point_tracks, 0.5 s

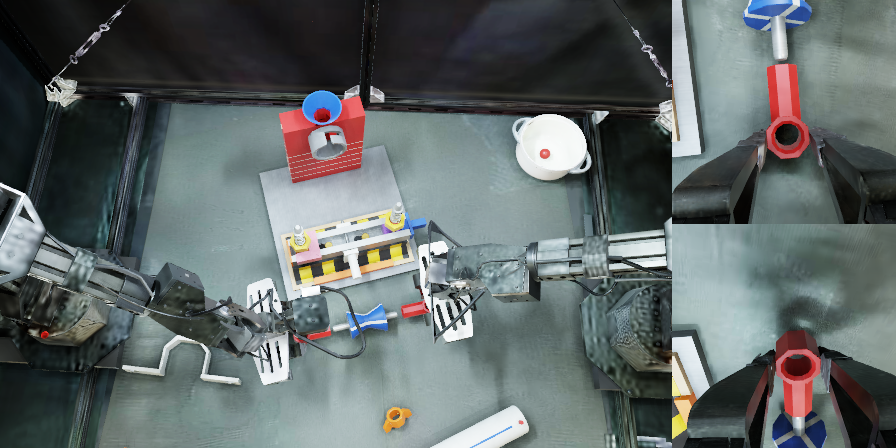R 155 135 927, -1 36 93, 21 91 -35, 26. L -60 182 909, 47 23 85, 20 91 -36, 27. Camera 943, 0 -36 -93
0: (443.0, 287.6, 0.815)
1: (425.9, 292.4, 0.935)
2: (433.3, 319.4, 0.919)
10: (255.7, 330.4, 0.807)
11: (301.7, 350.0, 0.901)
12: (296.6, 321.7, 0.917)

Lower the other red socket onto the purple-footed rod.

0: (437.1, 290.2, 0.814)
1: (423.8, 302.3, 0.929)
2: (426.9, 313.9, 0.922)
10: (263.7, 327.8, 0.808)
11: (306.5, 339.6, 0.907)
12: (304.3, 327.5, 0.914)
